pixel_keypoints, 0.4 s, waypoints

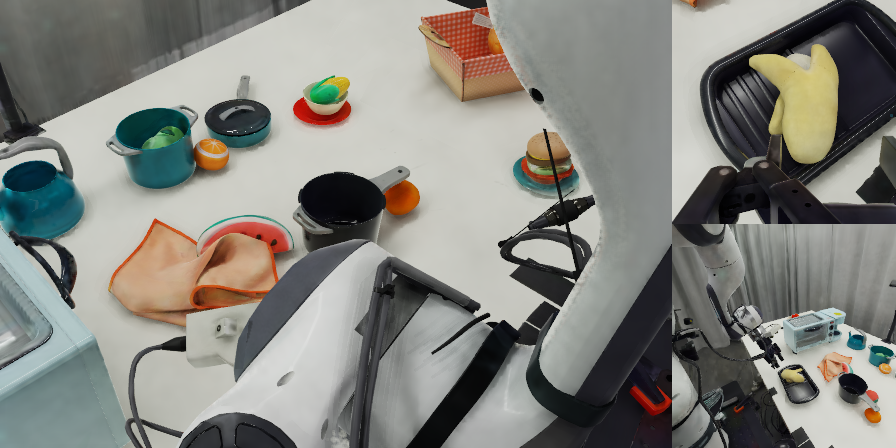R -6 181 644, 11 18 98, 98 -17 -8, 69. Camera 680, 0 -74 -68

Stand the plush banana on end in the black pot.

R484821631456807608542788609
